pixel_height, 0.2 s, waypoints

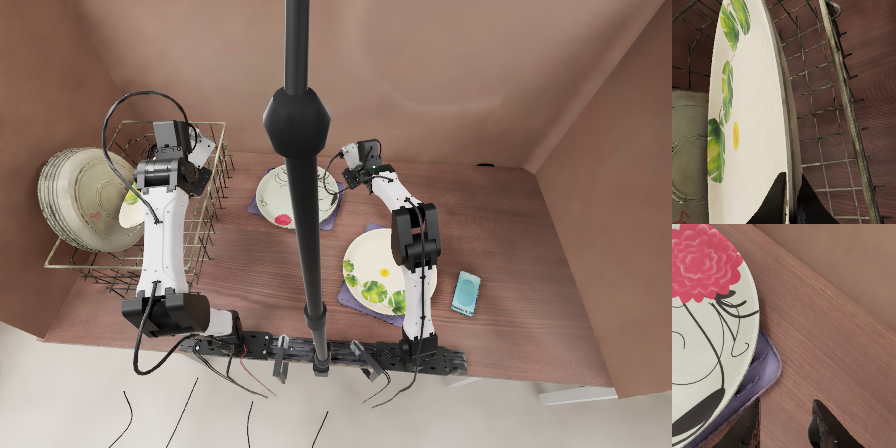R 69 823 743, -29 69 66, 83 -17 54, 21. L -358 610 538, -34 71 62, 84 53 -14, 4. Camera 964, 2 84 54, 100 -2 0

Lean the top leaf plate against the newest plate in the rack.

R340171107500503498499 L178175333491489475496
